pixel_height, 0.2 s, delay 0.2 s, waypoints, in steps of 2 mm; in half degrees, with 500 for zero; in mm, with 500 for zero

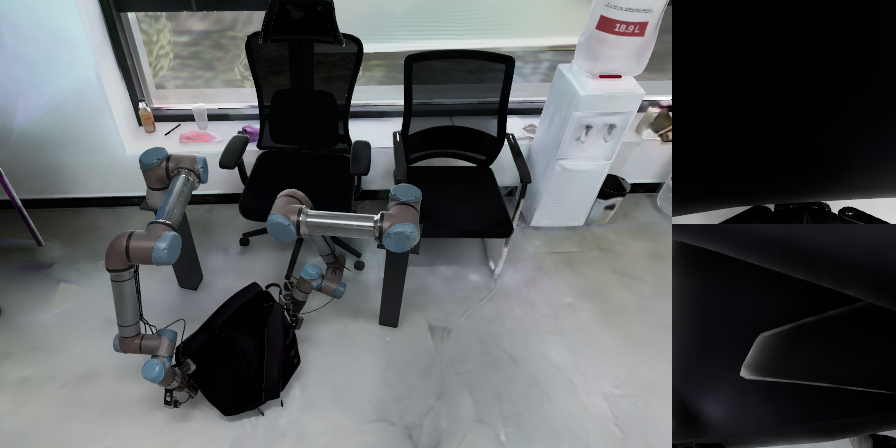R -212 1769 1222, -41 88 -26, -52 1 85, 87. L -556 1845 965, 27 93 24, 67 0 -74, 0. Camera 1920, 0 69 72, 100 -1 0

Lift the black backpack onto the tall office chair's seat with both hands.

R294329095500519502499 L201381055501520499500
